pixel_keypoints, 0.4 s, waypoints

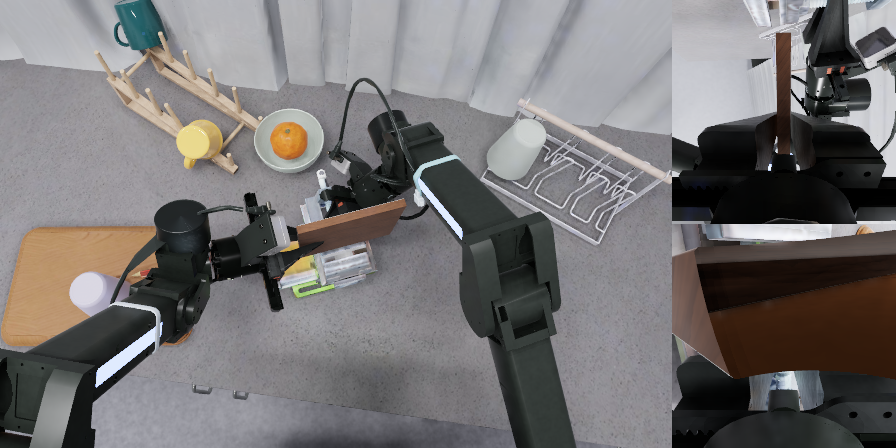R -9 -4 837, -66 44 60, -70 -7 -71, 11. L -32 24 699, 93 -19 32, -27 -93 25, 11. Camera 886, -1 -36 -93

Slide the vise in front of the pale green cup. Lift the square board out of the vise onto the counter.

R639501477584533488576529500 L367574491451538490454558494
